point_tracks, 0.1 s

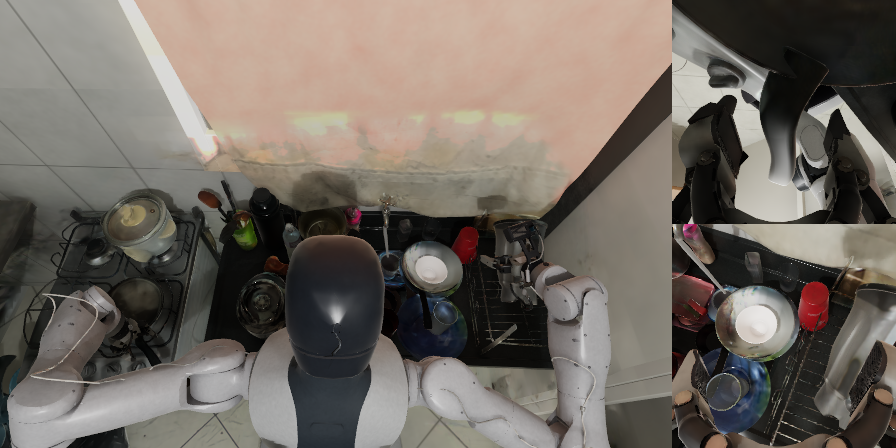R 453 71 997, -25 -36 90, 94 -29 15, 121. L -577 361 1086, 14 61 78, 66 -65 39, 66. Camera 1280, -1 -52 -85
0: (532.7, 270.3, 0.889)
1: (477.7, 257.4, 0.986)
2: (522.4, 242.1, 1.007)
10: (119.3, 329.0, 0.992)
11: (155.9, 333.3, 1.102)
12: (131.1, 355.6, 1.069)

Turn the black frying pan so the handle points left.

10: (119.0, 329.0, 0.992)
11: (149.8, 338.5, 1.095)
12: (136.9, 350.2, 1.077)
